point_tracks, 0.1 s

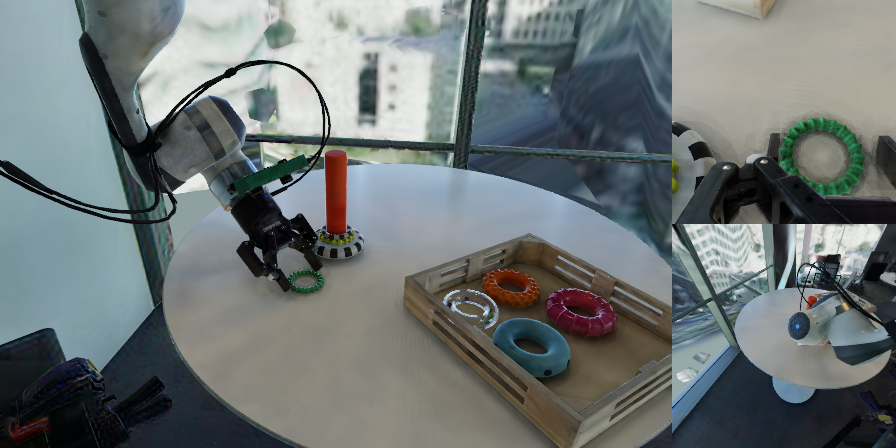R -55 90 766, 59 79 -12, -63 37 -68, 73. Camera 458, 0 -88 -48
0: (262.9, 220.7, 0.780)
1: (321.6, 265.2, 0.797)
2: (284.1, 289.8, 0.734)

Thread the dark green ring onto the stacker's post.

0: (264.0, 221.2, 0.784)
1: (322.7, 265.3, 0.800)
2: (285.3, 289.9, 0.737)
